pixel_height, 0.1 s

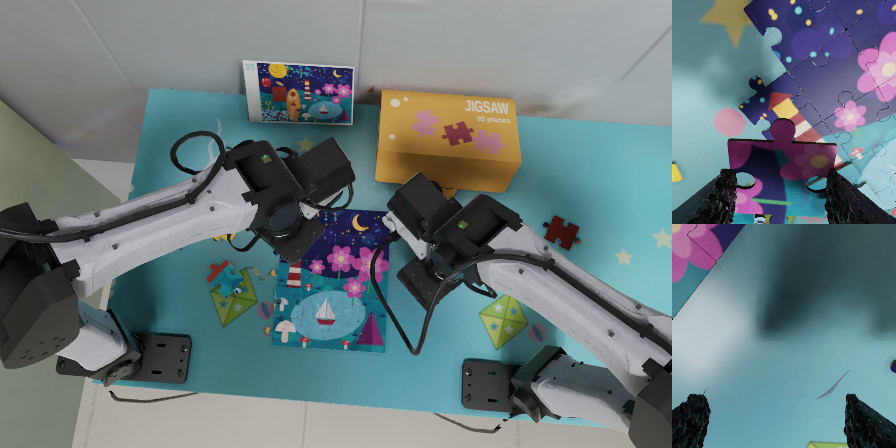R 149 796 140, 1 100 -1, 77 0 63, 68. L -71 778 195, 2 100 1, 76 -1 -65, 44. Camera 854, 0 96 27, 100 0 0

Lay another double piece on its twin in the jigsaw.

R486263059505454499501 L319256061500558504490
